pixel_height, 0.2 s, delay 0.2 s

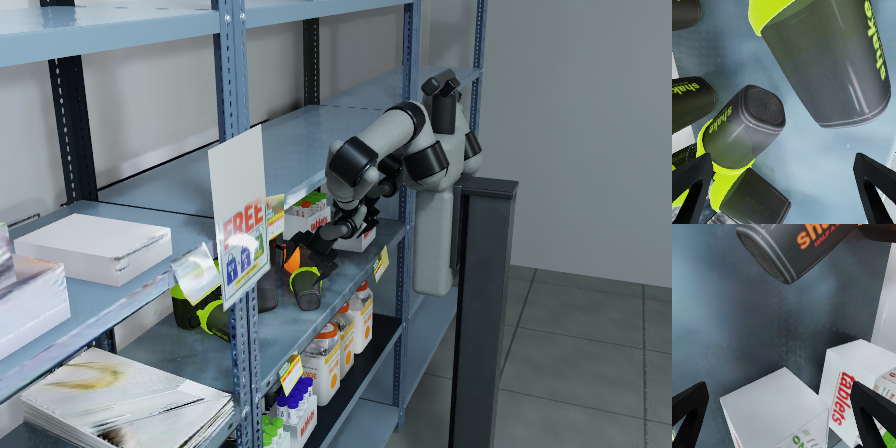R 35 731 1990, -51 83 22, -76 -56 34, 89. L -88 731 1653, -50 84 21, 79 54 -30, 89. Camera 850, 0 34 94, 100 0 0

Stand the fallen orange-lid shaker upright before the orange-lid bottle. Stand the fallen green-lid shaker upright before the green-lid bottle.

R342238095473520500500 L306271115513490490500
